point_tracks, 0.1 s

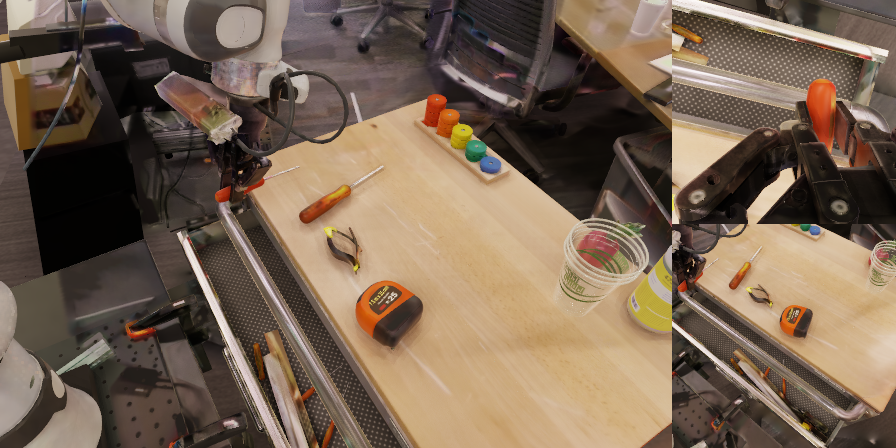R -161 -52 746, -22 81 55, -69 -52 50, 22. Camera 595, 0 -67 -74
0: (240.6, 119.1, 0.681)
1: (240.4, 197.3, 0.736)
2: (224.7, 184.3, 0.757)

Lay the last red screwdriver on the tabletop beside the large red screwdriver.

0: (266.9, 117.7, 0.706)
1: (264.8, 188.4, 0.773)
2: (256.9, 182.5, 0.783)
